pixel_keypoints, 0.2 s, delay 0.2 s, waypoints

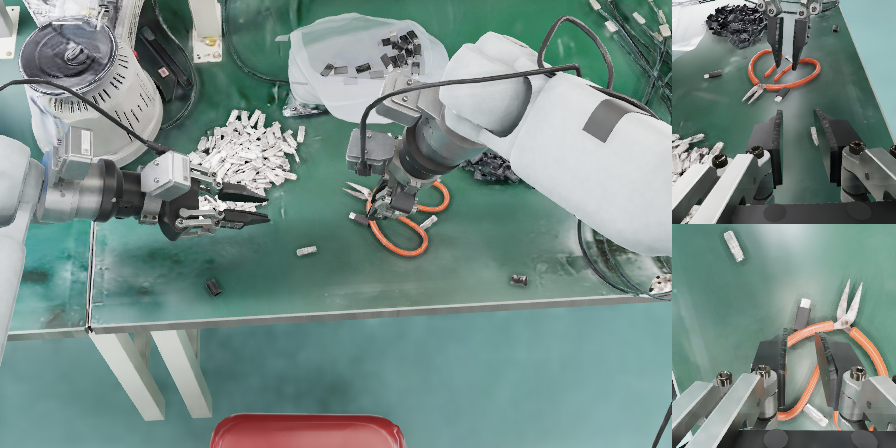R 47 -19 1157, -30 36 88, 21 -88 43, 21. L -87 -17 1111, 89 10 44, 12 89 -44, 20. Camera 1068, 0 -45 -89

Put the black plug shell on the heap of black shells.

R572410508536492508541453506 L331450505432491505430451503
